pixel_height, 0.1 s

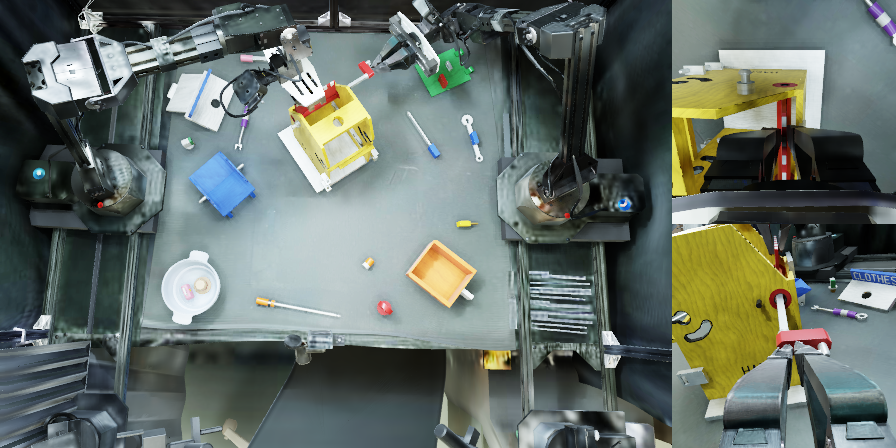R 92 930 515, -85 0 -53, -52 15 84, 0. L -55 885 419, 6 99 -13, -54 14 83, 3. Camera 1064, 1 98 19, 100 -1 0

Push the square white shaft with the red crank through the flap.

R373069139502500501500 L305101179500500500497
